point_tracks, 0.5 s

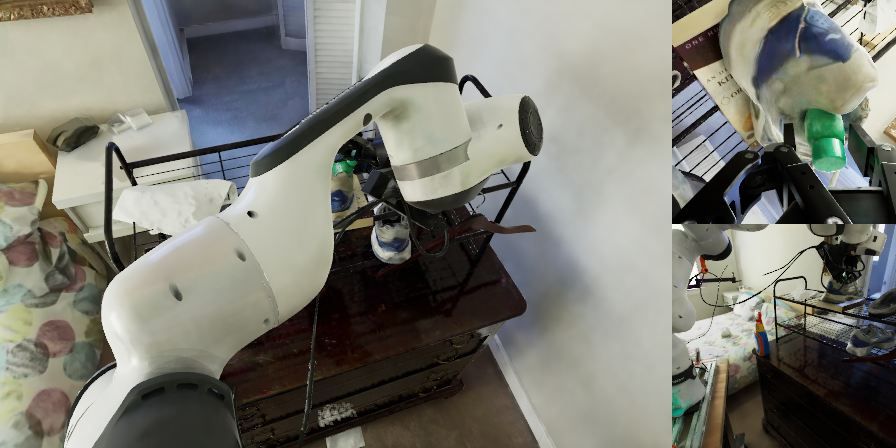R 23 -110 765, -57 1 82, -76 -37 -53, 44. Camera 997, 1 -59 -81
0: (395.4, 152.8, 0.667)
1: (362.2, 170.1, 0.782)
2: (335.2, 154.0, 0.748)

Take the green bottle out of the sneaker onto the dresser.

0: (395.4, 152.8, 0.665)
1: (361.5, 169.9, 0.780)
2: (334.7, 153.7, 0.745)
